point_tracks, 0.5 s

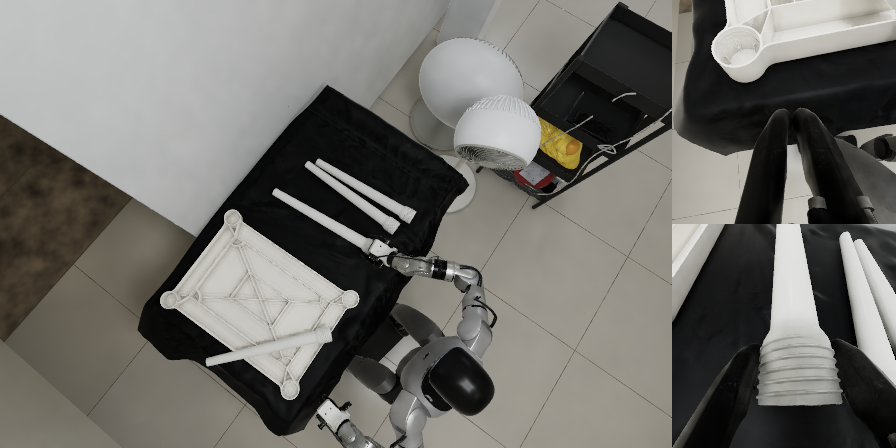R 109 74 1391, -67 -34 66, 51 -86 8, 50. L -40 557 1296, -52 -32 79, 71 -68 20, 0. Camera 1455, 0 -24 -97
0: (394.9, 259.7, 1.311)
1: (362.9, 254.6, 1.388)
2: (373.1, 237.0, 1.394)
10: (343.7, 426.1, 1.201)
11: (325.5, 396.9, 1.298)
12: (321.1, 401.7, 1.294)

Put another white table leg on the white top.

0: (394.9, 259.1, 1.306)
1: (365.5, 248.2, 1.382)
2: (369.7, 241.3, 1.385)
10: (343.7, 426.1, 1.201)
11: (325.7, 396.9, 1.298)
12: (321.2, 401.7, 1.294)
